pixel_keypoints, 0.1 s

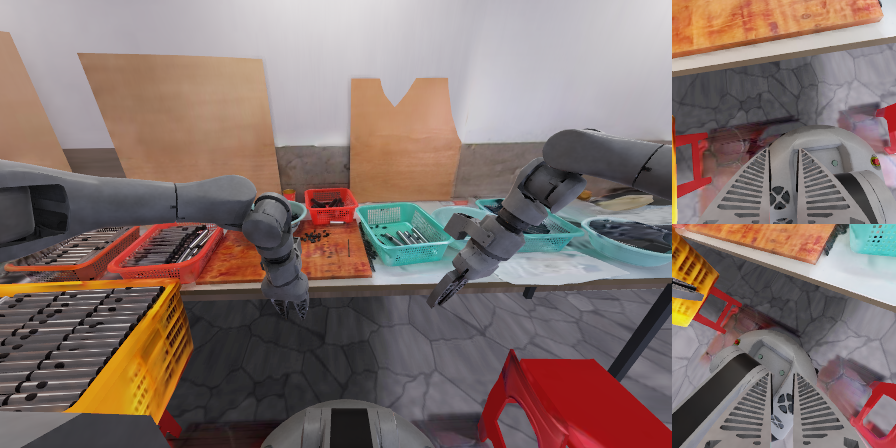R 243 184 652, -38 76 52, 80 0 59, 27. L -109 237 713, 4 74 67, 99 6 -12, 35. Base. Camera 606, -1 -89 -46

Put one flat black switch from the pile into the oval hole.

R632563500593616496607611503 L452595500470636499448633501 B510501498
